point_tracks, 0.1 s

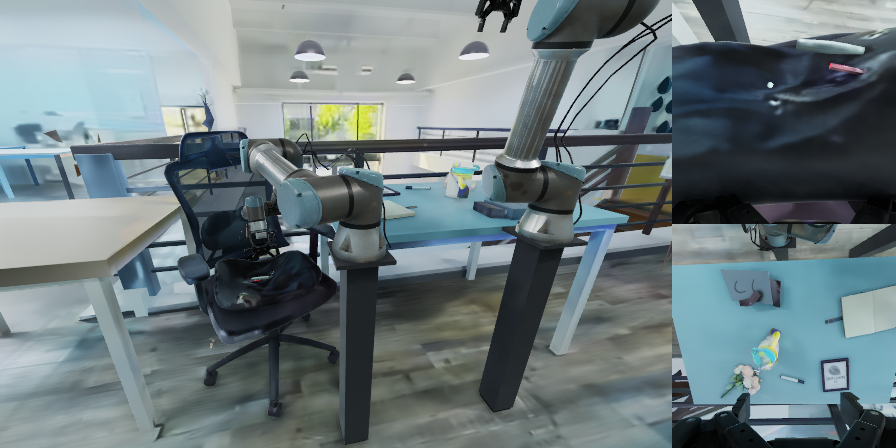R 558 -689 961, -3 80 60, -98 9 -16, 87. L -317 201 1184, 14 99 2, -92 14 -36, 88. Camera 350, 0 -94 -34
0: (504.5, -11.5, 0.889)
1: (504.1, 33.1, 0.970)
2: (477.7, 32.4, 0.953)
10: (260.5, 242.6, 1.182)
11: (252.0, 271.9, 1.165)
12: (276.7, 267.0, 1.204)

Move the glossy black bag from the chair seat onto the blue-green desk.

0: (504.4, -11.5, 0.890)
1: (504.2, 33.2, 0.970)
2: (477.5, 32.4, 0.953)
10: (261.1, 243.4, 1.174)
11: (252.4, 272.9, 1.155)
12: (277.4, 268.0, 1.193)
